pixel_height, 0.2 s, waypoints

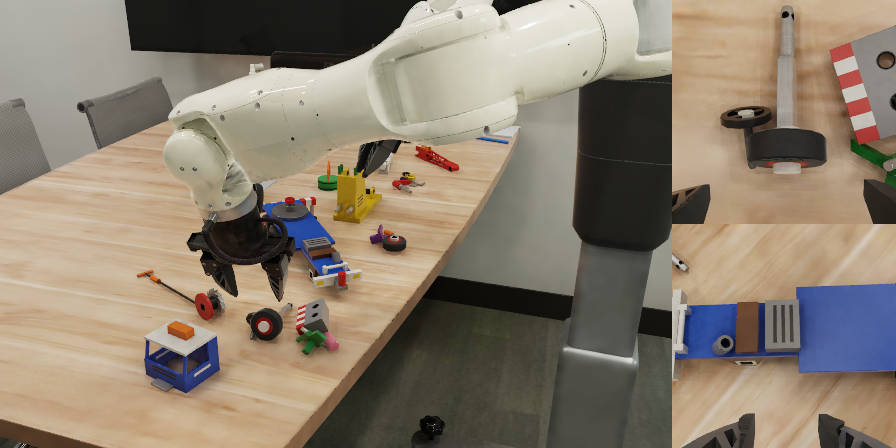R 52 350 1100, -47 87 -17, -36 -1 93, 21. L -117 442 826, 16 95 28, 96 -8 -28, 63. Camera 529, 0 38 93, 100 1 0

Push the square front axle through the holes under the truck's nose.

R367199147502499501499 L255293087500500500499
